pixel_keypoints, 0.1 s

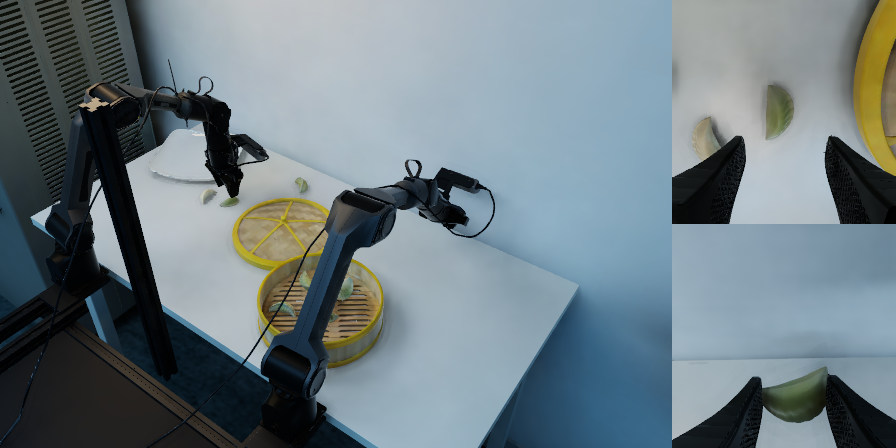R 260 -16 1459, 41 24 88, 79 38 -47, 41. L -274 -95 1558, 4 74 67, 63 50 -59, 53. Camera 978, 0 -77 -63

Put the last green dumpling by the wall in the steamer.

R594470501598484500618496502 L385386500401455499384433501
